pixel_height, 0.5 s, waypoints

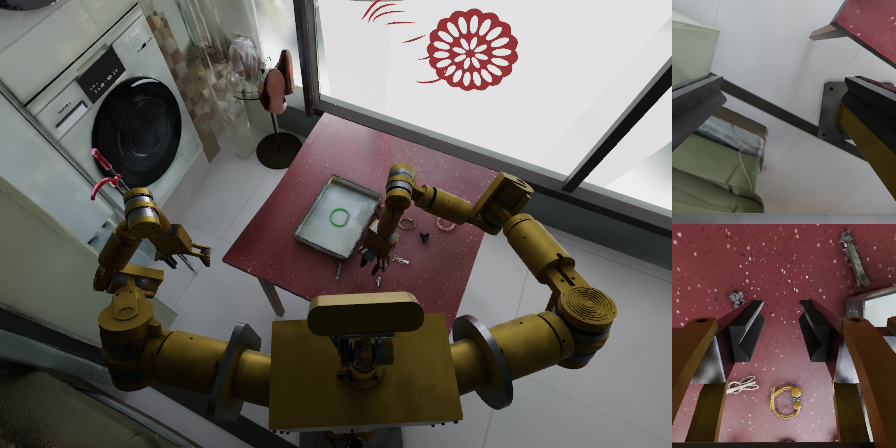R 97 1161 492, -12 99 -5, -78 -7 62, 32. L -466 1127 486, 1 100 -2, 100 -1 6, 91. Camera 1217, -1 87 49, 100 1 0

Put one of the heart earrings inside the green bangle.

R379275052497477494502 L192266091500500500500
